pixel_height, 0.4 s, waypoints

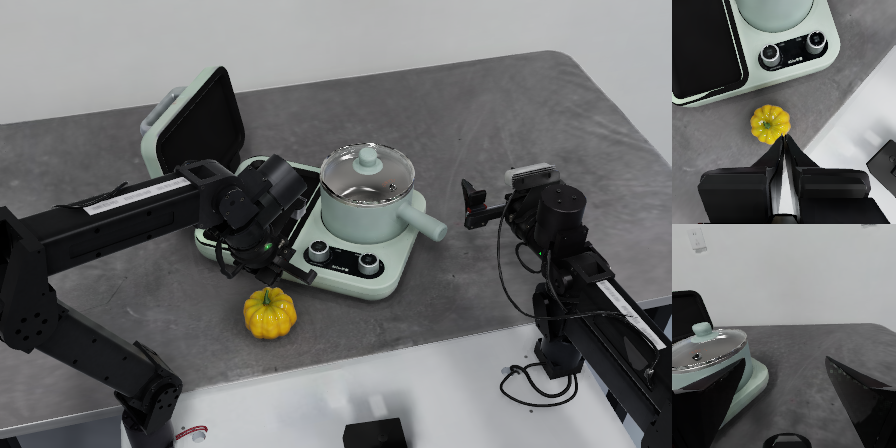R 246 794 960, -38 7 92, 92 7 38, 88. L -88 813 769, 20 91 35, 82 4 -57, 0. Camera 963, 0 68 73, 100 0 0

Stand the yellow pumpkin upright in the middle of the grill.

R490180169 L257289120498475497532
